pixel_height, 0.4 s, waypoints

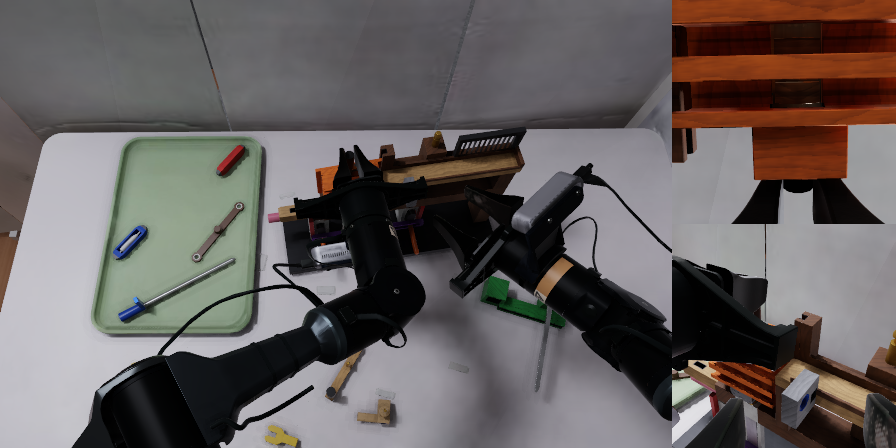R 149 591 287, -65 24 72, 74 -4 68, 51. L 19 607 369, -17 23 96, -98 2 -17, 13. Camera 864, 0 91 41, 100 0 0

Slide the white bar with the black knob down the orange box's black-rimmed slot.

R458209273500500500501 L350159257501500499525
